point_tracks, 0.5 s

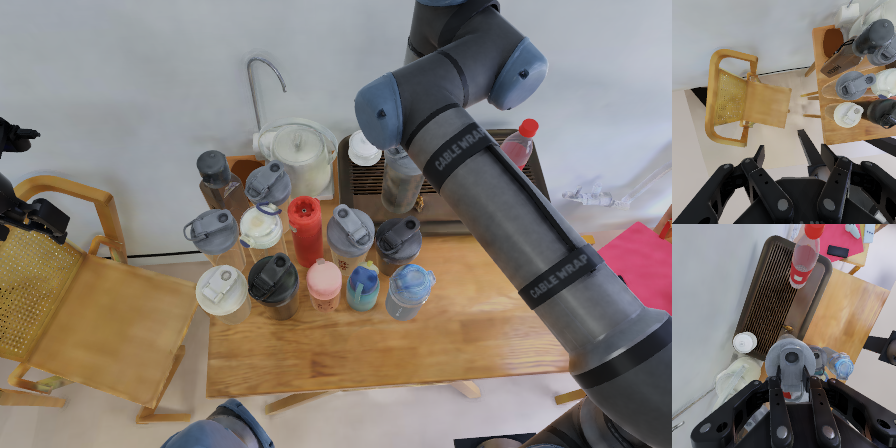R 137 -153 831, 0 45 89, 42 81 -41, 34. L -458 20 709, -1 45 89, 100 6 -2, 87. Camera 997, 0 -45 -89
0: (424.4, 90.8, 0.724)
1: (405.7, 127.2, 0.842)
2: (420.5, 149.4, 0.820)
10: (-17.6, 197.7, 0.602)
11: (69.8, 239.5, 0.708)
12: (0.8, 235.0, 0.711)

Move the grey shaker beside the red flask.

0: (417.3, 89.9, 0.727)
1: (404.2, 133.1, 0.838)
2: (409.7, 141.3, 0.830)
10: (-17.4, 197.7, 0.602)
11: (70.2, 239.4, 0.708)
12: (0.8, 235.0, 0.711)
